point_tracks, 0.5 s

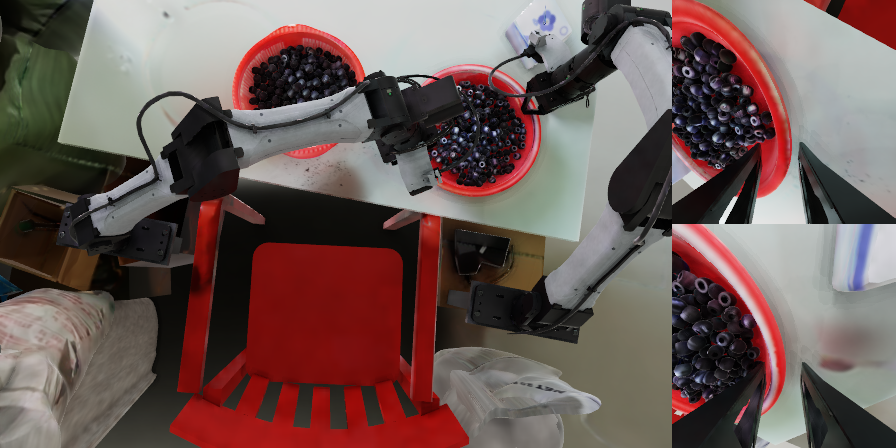R 383 -230 854, -17 16 97, 90 -38 22, 39. L 147 -144 832, 34 8 94, -88 37 29, 39. Camera 846, 2 -11 -99
0: (578.8, 74.1, 0.737)
1: (522.9, 109.3, 0.848)
2: (547.3, 99.5, 0.860)
10: (401.2, 129.4, 0.719)
11: (399.7, 153.6, 0.840)
12: (428.9, 140.4, 0.823)

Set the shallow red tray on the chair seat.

0: (575.0, 74.8, 0.741)
1: (520.0, 110.3, 0.852)
2: (544.1, 100.7, 0.864)
10: (399.3, 131.9, 0.729)
11: (397.5, 155.6, 0.850)
12: (426.0, 142.8, 0.834)
